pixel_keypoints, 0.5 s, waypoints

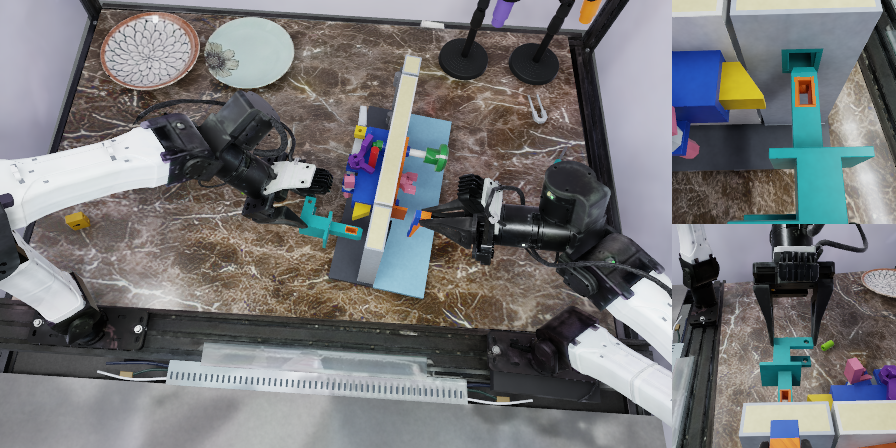R 133 -8 727, -95 -10 30, 22 -90 38, 11. L -52 -24 829, 68 43 60, -22 90 -38, 51. Camera 926, 2 -39 -92

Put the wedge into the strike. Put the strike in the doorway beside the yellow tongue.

R682504500591501504594483498 L414429501468505502477456497
